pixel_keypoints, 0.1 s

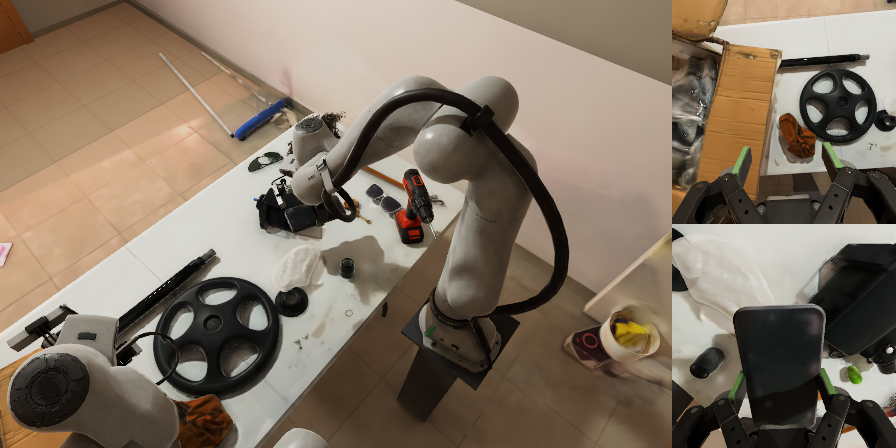R -63 -30 1280, 0 60 80, -39 -73 56, 87. L -399 262 715, -36 30 88, 66 -59 47, 90. Camera 1125, 0 -60 -80

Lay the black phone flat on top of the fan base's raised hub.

R469457485477510493467482481
